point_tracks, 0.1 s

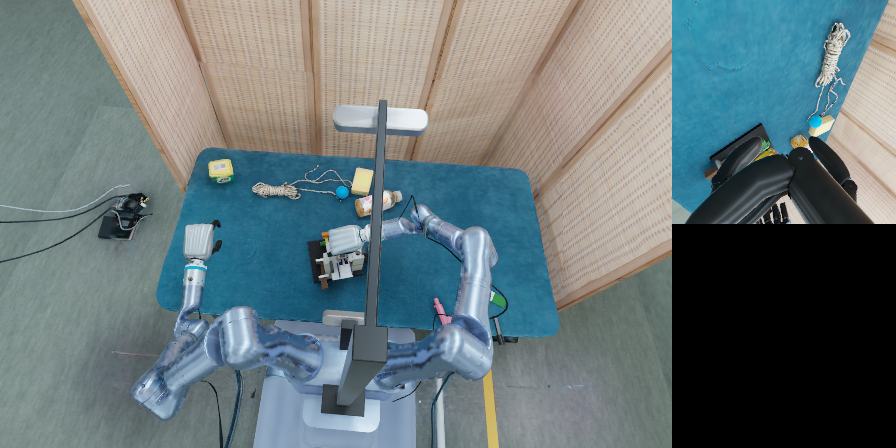R 20 94 1262, 4 68 73, -98 16 -10, 16, tips -29 100 107, -50 113 131, -53 87 95, -55 85 65, -70 83 53. L -365 33 1199, 50 -10 86, 0 -99 -12, 40, tips 23 97 120, 45 125 140, 38 76 82, 48 74 63, 62 70 51. Camera 1297, 2 -47 -88
0: (341.0, 228.0, 1.174)
1: (347.4, 251.8, 1.264)
2: (336.6, 253.6, 1.260)
3: (-0.029, 0.100, 0.107)
4: (-0.050, 0.113, 0.131)
5: (-0.053, 0.087, 0.095)
6: (-0.055, 0.085, 0.065)
7: (-0.070, 0.083, 0.053)
10: (187.0, 239.8, 1.096)
11: (218.6, 224.9, 1.196)
12: (219.3, 243.9, 1.203)
13: (0.023, 0.097, 0.120)
14: (0.045, 0.125, 0.140)
15: (0.038, 0.076, 0.082)
16: (0.048, 0.074, 0.063)
17: (0.062, 0.070, 0.051)

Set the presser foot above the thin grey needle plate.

0: (341.3, 228.4, 1.175)
1: (349.2, 251.9, 1.265)
2: (335.4, 254.3, 1.260)
10: (187.0, 239.8, 1.096)
11: (218.6, 224.3, 1.195)
12: (219.4, 244.5, 1.203)
14: (0.045, 0.125, 0.139)
